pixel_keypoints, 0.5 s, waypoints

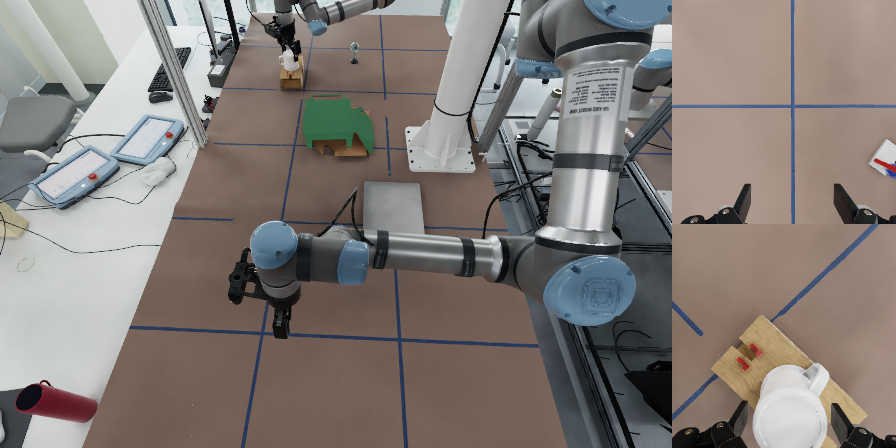R -220 -802 1674, 1 58 82, -67 -60 43, 88. L -113 206 811, -3 57 82, 6 -82 57, 88. Camera 1013, -1 -58 -82

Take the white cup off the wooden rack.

R452215500458255507452249492
